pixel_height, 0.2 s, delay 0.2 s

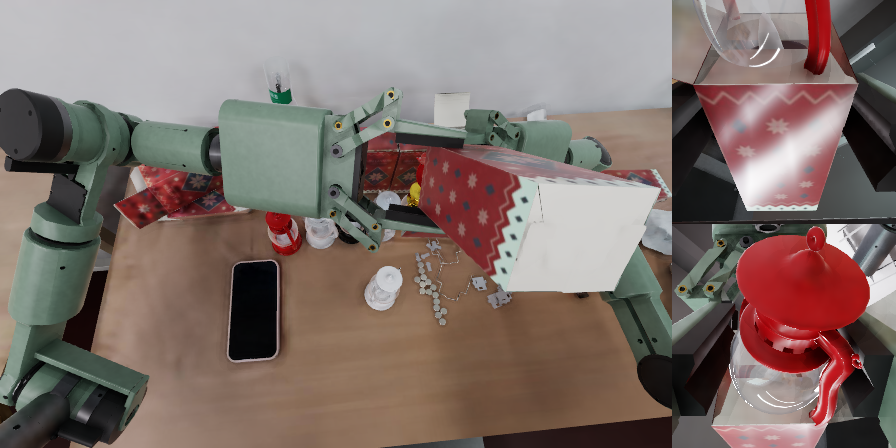R 102 251 173, -85 -37 -37, -3 74 -67, 44. L 88 210 138, 95 -16 -27, 6 -74 67, 56. Camera 551, 0 90 43, 100 0 0

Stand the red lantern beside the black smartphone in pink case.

R439169301512501501495 L444184339511501500489
